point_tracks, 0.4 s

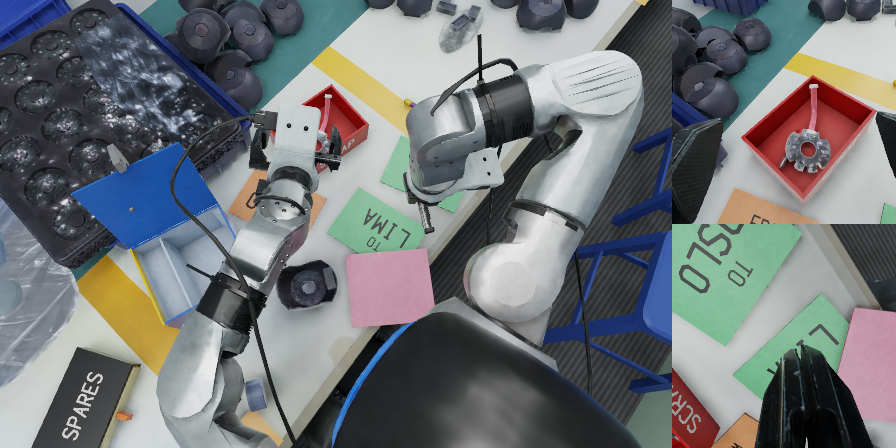R 131 -37 629, 13 21 97, 19 95 -23, 0. L -49 -134 593, 6 -75 66, 99 15 7, 82. Camera 690, 0 -31 -95
0: (431.8, 172.9, 0.513)
1: (422.9, 192.9, 0.631)
2: (426.1, 205.6, 0.627)
10: (289.6, 187.9, 0.514)
11: (337.2, 134.3, 0.597)
12: (264.8, 122.3, 0.589)

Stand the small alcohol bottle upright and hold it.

0: (431.9, 172.8, 0.513)
1: (423.0, 192.7, 0.631)
2: (426.2, 205.4, 0.627)
10: (255.2, 218.9, 0.498)
11: (314.8, 182.7, 0.598)
12: (252.5, 140.6, 0.572)
